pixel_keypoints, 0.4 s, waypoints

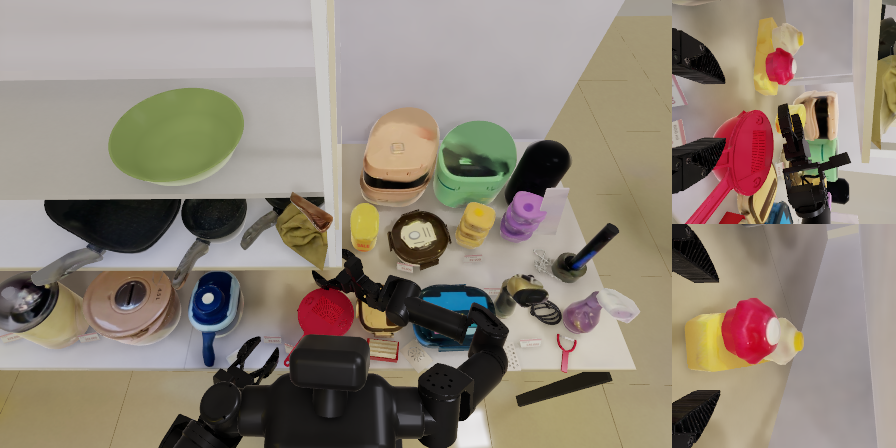R -47 126 1367, -68 -40 61, 70 -60 38, 105. L -208 368 1179, 48 -57 66, 87 40 -29, 59. Camera 1321, -2 -55 -83

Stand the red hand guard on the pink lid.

R487563527453553530482521528 L406731500443692499420671501
